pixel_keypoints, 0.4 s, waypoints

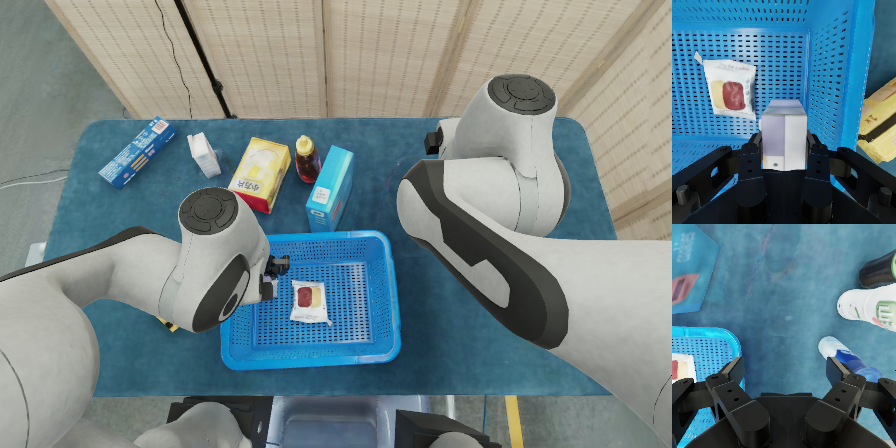R 195 -18 683, 0 37 93, 100 -8 3, 85. L -152 102 737, 0 37 93, -100 5 -2, 38. Camera 843, 0 -36 -93

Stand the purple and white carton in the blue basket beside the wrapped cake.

R692383471632439477687436475 L419559551426581544436580543
